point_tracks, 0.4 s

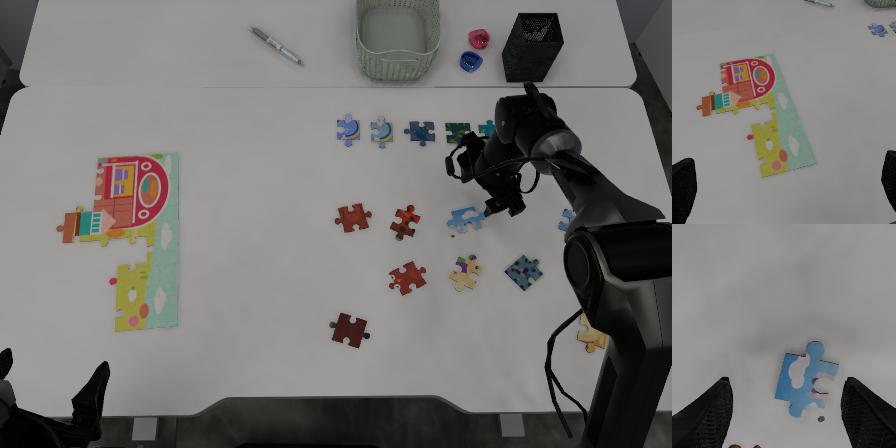R 236 -51 918, -2 38 92, 44 83 -34, 59. L -304 155 604, 8 -54 84, 99 12 -2, 100. Camera 863, 2 -42 -91
0: (502.3, 156.5, 0.807)
1: (468.4, 173.6, 0.931)
2: (494.1, 212.8, 0.904)
10: (-15.3, 470.1, 0.503)
11: (107.2, 375.9, 0.603)
12: (-2.5, 362.0, 0.605)

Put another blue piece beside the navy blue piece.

0: (487.9, 175.3, 0.822)
1: (460.4, 191.8, 0.947)
2: (477.3, 233.4, 0.914)
10: (-15.2, 470.1, 0.503)
11: (107.3, 375.9, 0.603)
12: (-2.3, 362.0, 0.605)
